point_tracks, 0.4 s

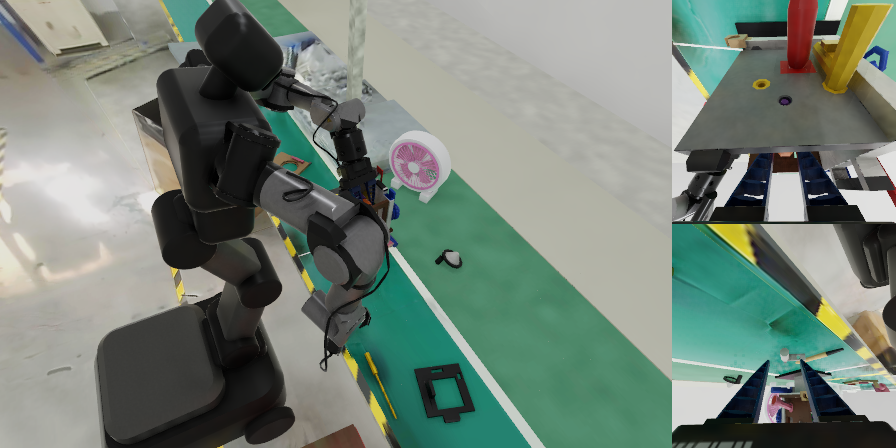R 50 236 1207, 22 12 97, -93 -27 25, 44. L 94 -56 1291, 25 90 36, 85 -39 36, 27. Camera 1081, 1 -69 -73
0: (345.1, 310.6, 1.091)
1: (364.3, 311.1, 1.199)
2: (343.1, 303.8, 1.215)
10: (357.8, 168.0, 1.247)
11: (373.4, 202.6, 1.299)
12: (360.8, 208.3, 1.282)

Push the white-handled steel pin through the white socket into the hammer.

0: (347.6, 308.6, 1.119)
1: (366.2, 309.2, 1.228)
2: (345.1, 302.3, 1.243)
10: (357.9, 168.0, 1.247)
11: (369.9, 204.2, 1.294)
12: (364.5, 206.6, 1.287)
